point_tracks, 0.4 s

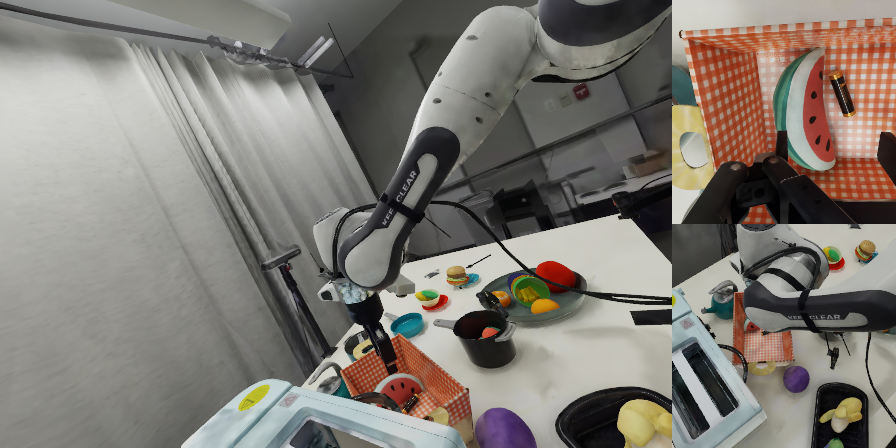R 110 298 585, 37 92 16, 20 10 -98, 66. Camera 469, -44 -90 -6
0: (367.2, 312.9, 0.565)
1: (379.3, 349.3, 0.627)
2: (394.2, 372.6, 0.543)

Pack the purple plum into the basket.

0: (382.9, 301.4, 0.517)
1: (396.7, 338.7, 0.588)
2: (414.5, 371.6, 0.481)
